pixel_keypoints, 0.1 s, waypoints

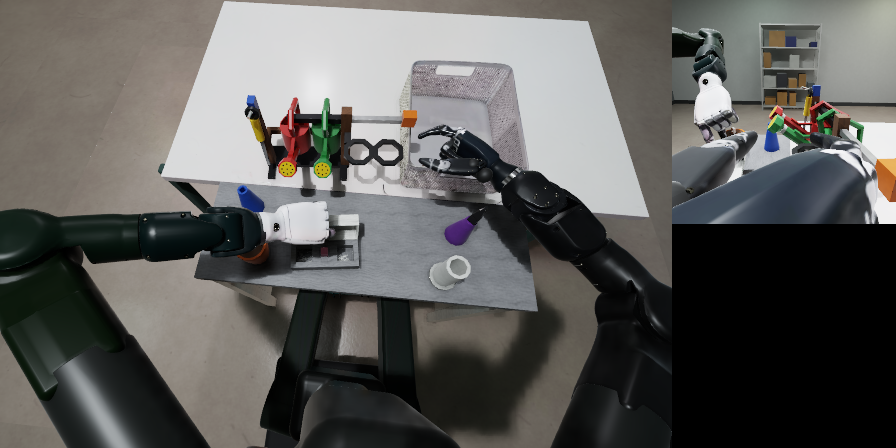R 167 -147 566, -100 -8 0, 8 -93 35, 47, tips -15 74 175, -17 140 183, -23 96 122, -42 99 120, -60 102 115. L -43 17 639, 8 8 99, 99 -11 -7, 41, tips -4 92 170, -6 151 180, 4 105 117, 24 109 118, 42 111 116. Camera 717, -1 -36 -93

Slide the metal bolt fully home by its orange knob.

R652365503589388550588349539 L483539526499536525475537519t500500500i500500500
